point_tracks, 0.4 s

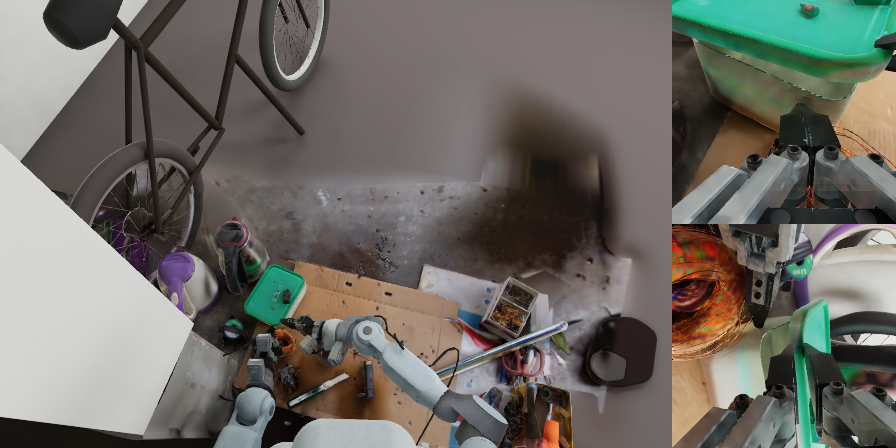R -166 307 1355, -87 -6 49, -32 -67 -66, 8. L -205 333 1396, 3 -52 86, 100 -5 -7, 0. Camera 1439, -1 -48 -88
0: (315.8, 328.5, 1.297)
1: (285.1, 324.1, 1.365)
2: (281.5, 319.3, 1.346)
10: (266.5, 355.6, 1.293)
11: (275.8, 326.6, 1.395)
12: (269.7, 326.9, 1.397)

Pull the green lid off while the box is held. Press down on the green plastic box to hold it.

0: (315.1, 327.7, 1.294)
1: (283.7, 322.4, 1.358)
2: (281.2, 319.1, 1.345)
10: (266.5, 355.6, 1.293)
11: (275.8, 326.7, 1.395)
12: (269.7, 326.9, 1.397)
